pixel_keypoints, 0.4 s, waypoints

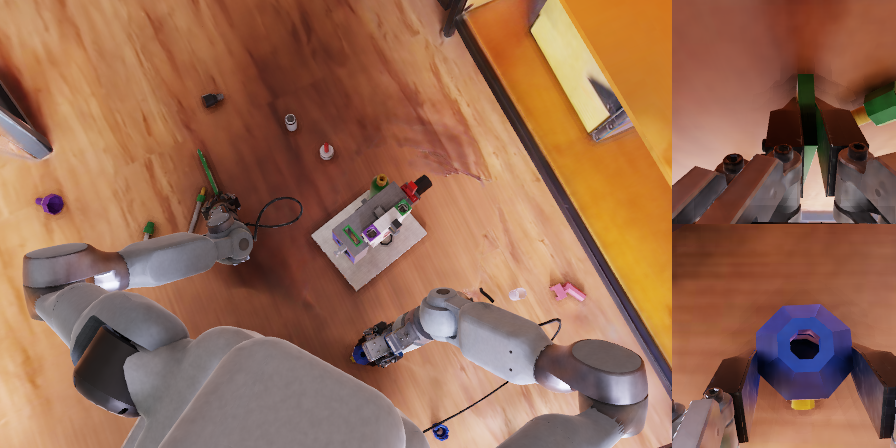R 64 307 1347, -50 43 75, -47 -86 18, 46. L -304 -78 1460, -27 -40 88, -91 40 -9, 8. Camera 1427, 0 -21 -98

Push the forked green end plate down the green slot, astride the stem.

R556672492529700496525688490 L386478491377454492385449491
